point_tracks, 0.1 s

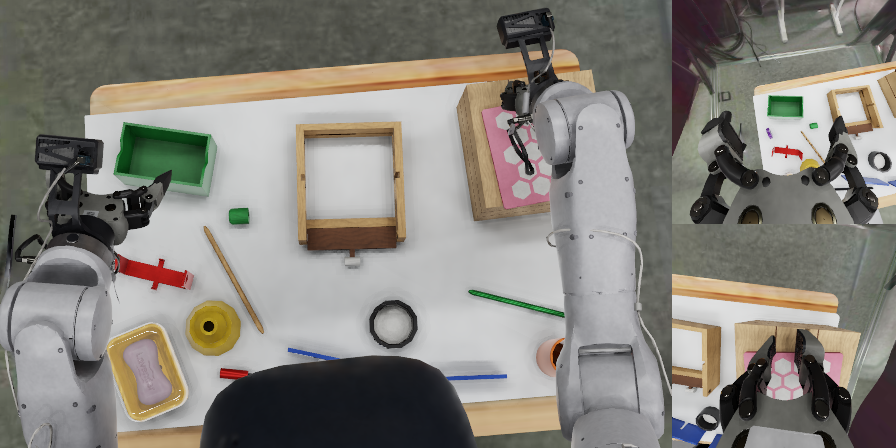R 270 -199 1265, -10 -35 93, 98 -21 3, 26. L -273 -68 1087, 6 -69 72, 100 7 -2, 121. Camera 1345, 0 -17 -99
0: (550.4, 104.8, 1.154)
1: (507.4, 89.4, 1.265)
2: (538.5, 82.9, 1.266)
10: (90.3, 236.9, 1.001)
11: (172.3, 173.1, 1.086)
12: (59.8, 165.2, 1.089)

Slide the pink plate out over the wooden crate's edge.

0: (552.4, 111.7, 1.155)
1: (509.5, 96.6, 1.267)
2: (540.7, 90.3, 1.268)
